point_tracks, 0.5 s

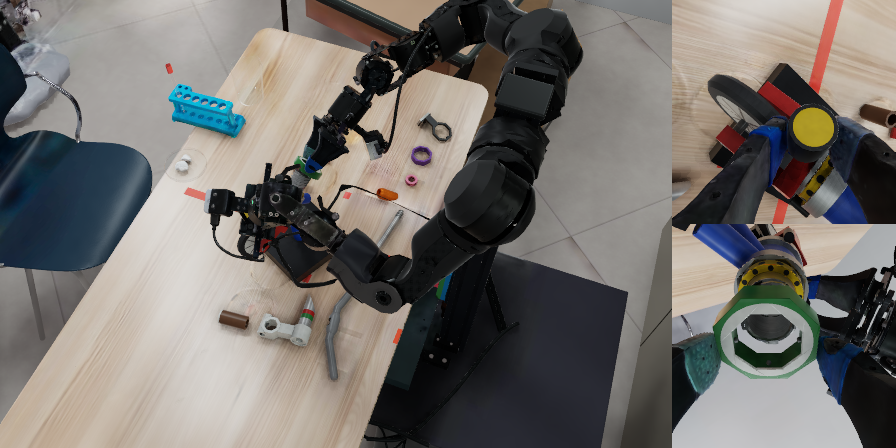R -50 -108 1296, -60 77 24, 14 39 -91, 52. L -150 -14 1298, -31 10 94, 13 -98 15, 22. Camera 1240, 0 -56 -83
0: (348.0, 110.7, 1.267)
1: (306.3, 157.9, 1.329)
2: (310.3, 170.6, 1.264)
10: (267.7, 208.3, 1.184)
11: (254.6, 205.2, 1.301)
12: (251.3, 227.9, 1.294)

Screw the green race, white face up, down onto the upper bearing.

0: (343.5, 116.8, 1.270)
1: (303.0, 167.1, 1.314)
2: (304.6, 172.7, 1.286)
10: (267.6, 208.2, 1.184)
11: (253.7, 211.1, 1.299)
12: (252.1, 221.9, 1.296)
